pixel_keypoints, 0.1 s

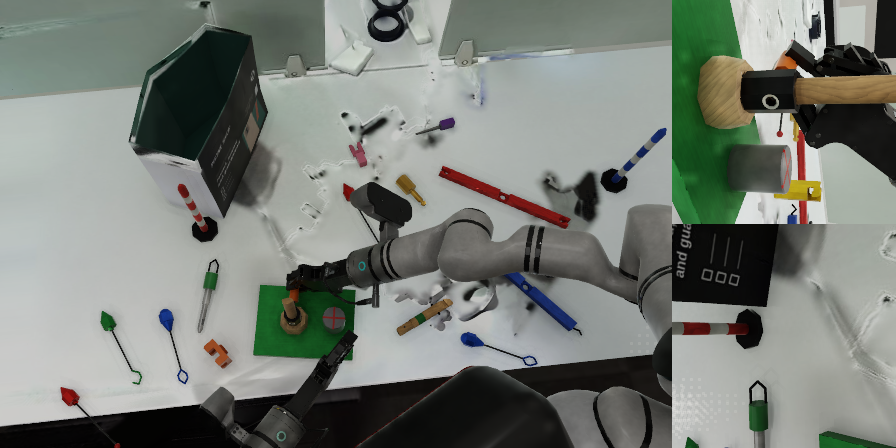R -62 98 990, -71 24 66, 70 30 64, 13. L 14 180 913, 58 -64 50, 14 -53 -84, 30. Camera 1017, 0 -36 -93

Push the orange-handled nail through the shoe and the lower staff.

R516577498455595499467601496 L460778500512671498507691502
